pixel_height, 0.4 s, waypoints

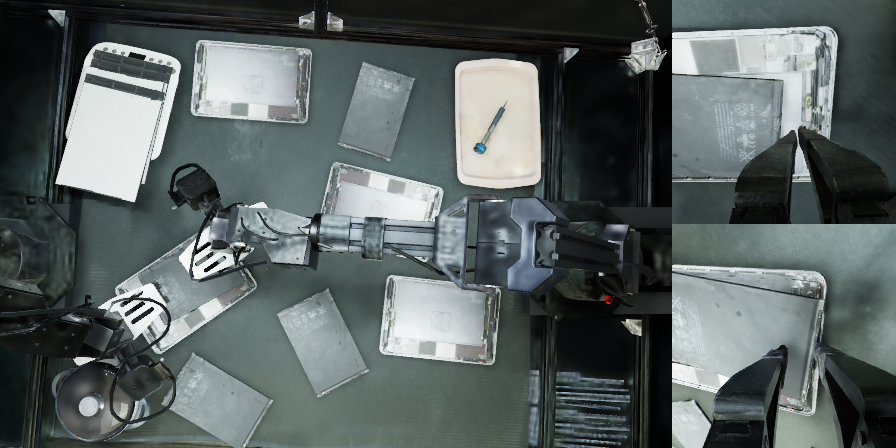R -140 815 8, -27 96 -11, 78 28 56, 18. L -273 813 -90, 6 100 -3, -82 3 -57, 0. Camera 840, 6 100 7, 100 -6 0

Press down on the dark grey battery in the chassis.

R224253021500500500501 L143311027
